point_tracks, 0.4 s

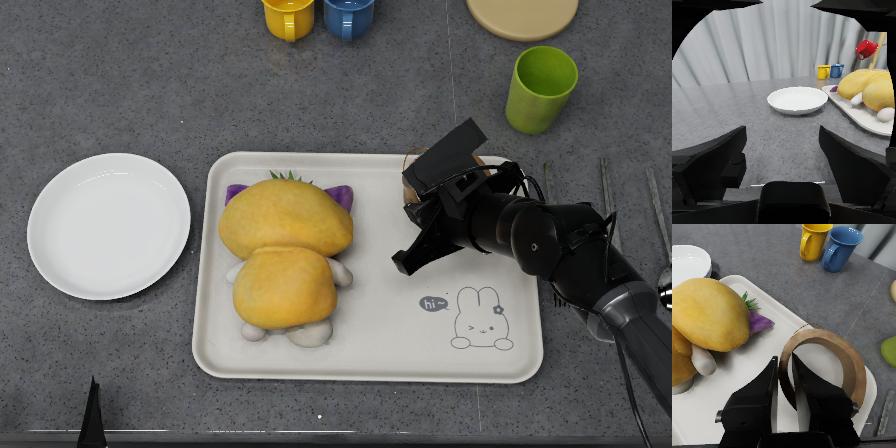R 93 -19 871, -44 -14 89, 75 -60 27, 16. L -295 172 796, -1 -81 58, 99 7 12, 100. Camera 849, 1 -42 -91
0: (488.9, 222.6, 0.764)
1: (409.7, 216.7, 0.866)
2: (433.3, 197.1, 0.876)
10: (12.4, 520.2, 0.726)
11: (101.2, 399.1, 0.803)
12: (-23.3, 393.4, 0.789)

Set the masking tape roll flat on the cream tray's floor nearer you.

0: (481.7, 246.2, 0.789)
1: (409.6, 233.3, 0.891)
2: (422.3, 222.3, 0.897)
